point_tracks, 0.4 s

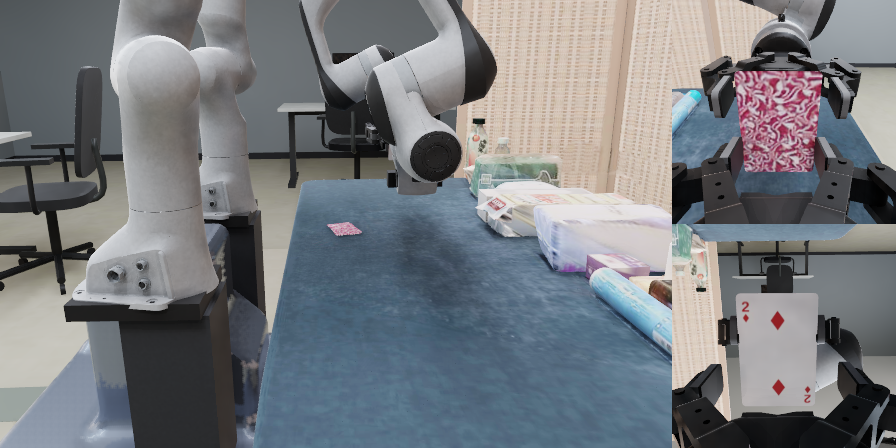R 128 -178 1045, -1 -27 96, -100 2 -1, 85. L 130 -157 1078, 1 50 -86, -100 1 -1, 53. Camera 366, -1 -96 -28
0: (413.1, 137.8, 0.930)
1: (431.5, 129.6, 1.046)
2: (376.1, 130.7, 1.045)
10: (396.0, 122.7, 1.182)
11: (383.9, 144.1, 1.078)
12: (421.1, 143.6, 1.079)

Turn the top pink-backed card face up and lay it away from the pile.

0: (413.0, 137.8, 0.930)
1: (430.6, 129.6, 1.046)
2: (377.0, 130.6, 1.045)
10: (395.9, 122.0, 1.181)
11: (394.2, 143.0, 1.076)
12: (411.0, 142.8, 1.077)
